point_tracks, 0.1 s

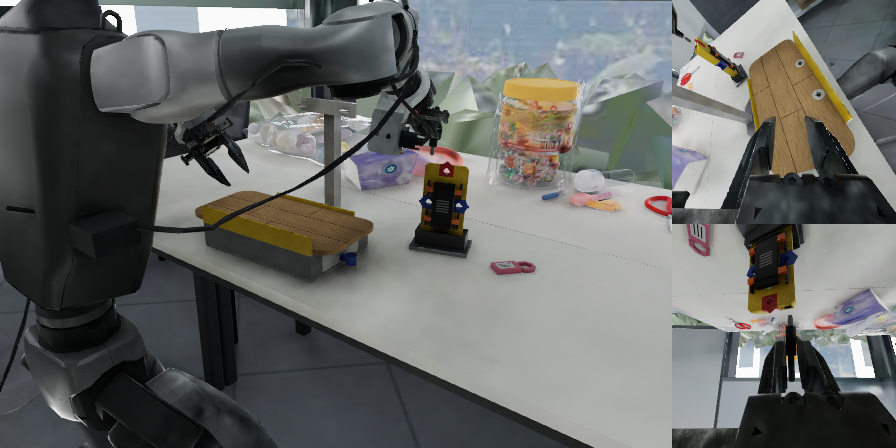R 139 -131 788, 47 44 76, -75 -25 61, 10. L -157 -78 846, 66 73 -19, -74 58 -34, 31. Camera 359, 0 -92 -38
0: (400.2, 79.9, 0.697)
1: (441.4, 134.9, 0.779)
2: (423.3, 131.7, 0.797)
10: (187.8, 120.1, 0.868)
11: (221.4, 183.1, 0.838)
12: (248.0, 164.9, 0.855)

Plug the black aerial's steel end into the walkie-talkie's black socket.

0: (399.4, 79.6, 0.697)
1: (437.7, 133.5, 0.782)
2: (425.8, 131.5, 0.795)
10: (187.9, 120.1, 0.869)
11: (221.2, 183.3, 0.837)
12: (248.3, 164.8, 0.855)
